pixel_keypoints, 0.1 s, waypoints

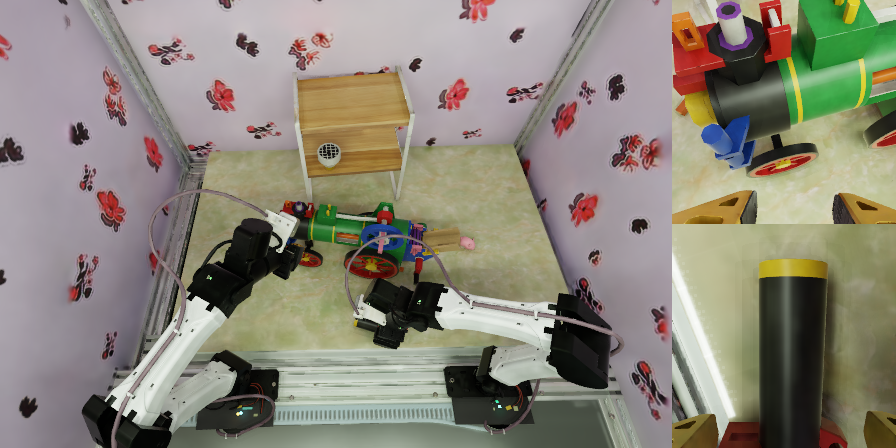R 120 248 893, -21 39 90, 27 -86 43, 62. L -107 48 822, 36 -24 90, 89 39 -25, 34. Camera 961, -2 -53 -85

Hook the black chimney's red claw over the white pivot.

R560637536538669532546627529 L425558501462538502445525500
